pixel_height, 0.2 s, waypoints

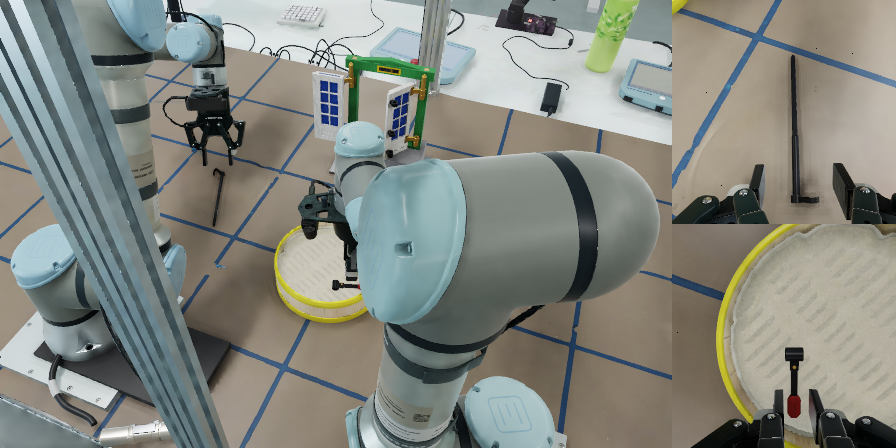R 30 843 668, -3 100 0, 2 0 100, 23. L -279 866 1013, 2 87 -49, -100 0 -3, 56. Camera 928, 0 73 68, 100 0 0

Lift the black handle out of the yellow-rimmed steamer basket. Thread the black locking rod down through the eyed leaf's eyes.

R351281051499500500499 L220173027500500500473
